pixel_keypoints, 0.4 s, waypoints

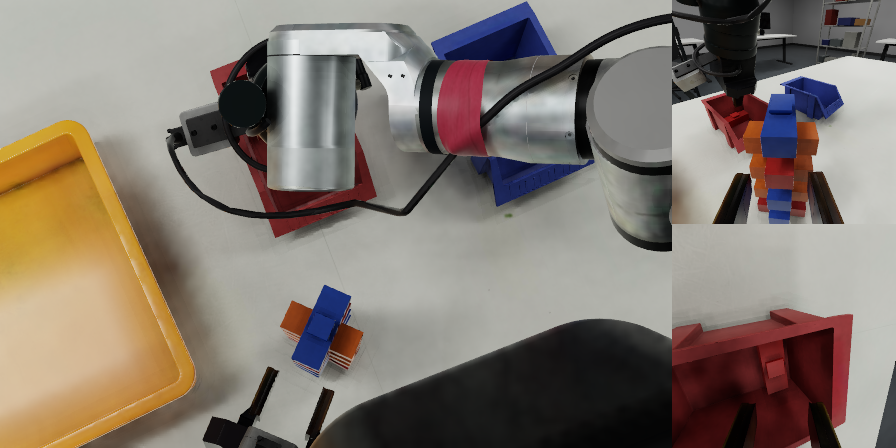R -48 -120 950, -13 -13 98, -27 -95 -16, 36. L -35 149 842, 35 -86 37, 93 35 -7, 41. Camera 1000, 0 -20 -98

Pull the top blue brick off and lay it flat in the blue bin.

R466384415446440423470348432 L407903500493773500426734501
